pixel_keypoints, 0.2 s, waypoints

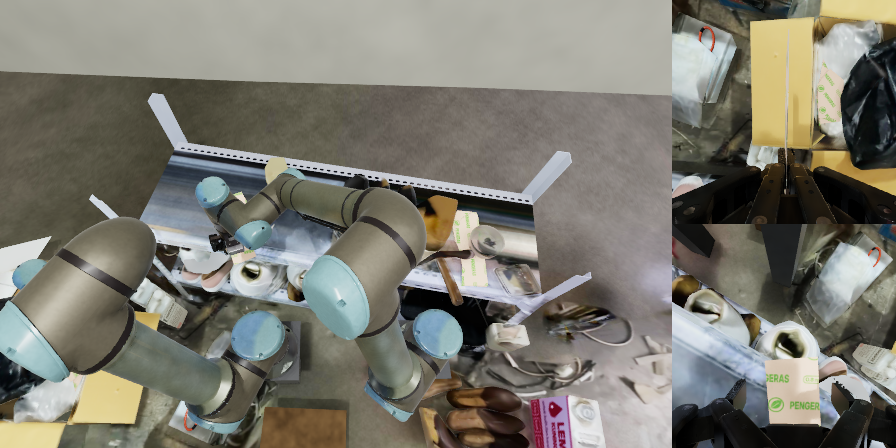R -289 72 1105, -1 48 88, -94 29 -18, 88. L -725 261 1073, -16 48 86, -99 -8 -14, 3. Camera 1605, 2 -48 -88

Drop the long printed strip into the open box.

R398511510424530510390546509 L227638516240652512245653513
